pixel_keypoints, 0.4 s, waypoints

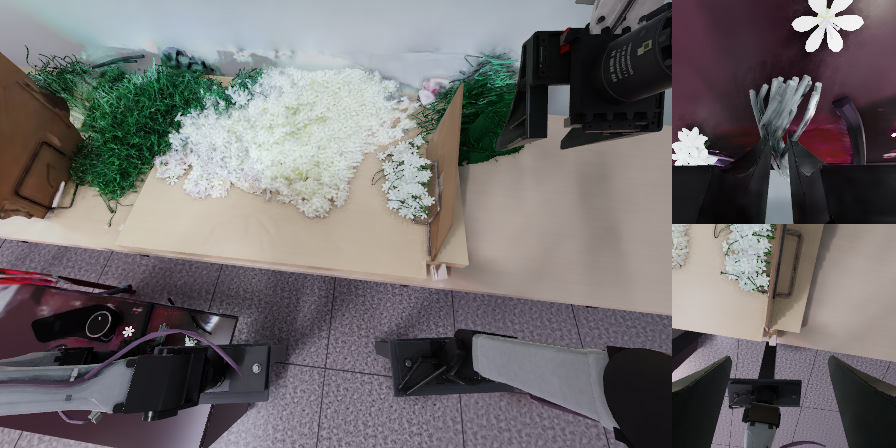R 262 -112 324, -4 -8 100, 100 -5 4, 87. L -531 361 734, 3 41 91, -94 -30 17, 13. Camera 564, 2 -41 -91

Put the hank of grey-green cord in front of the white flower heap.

R822314500 L268674348304669371310675373
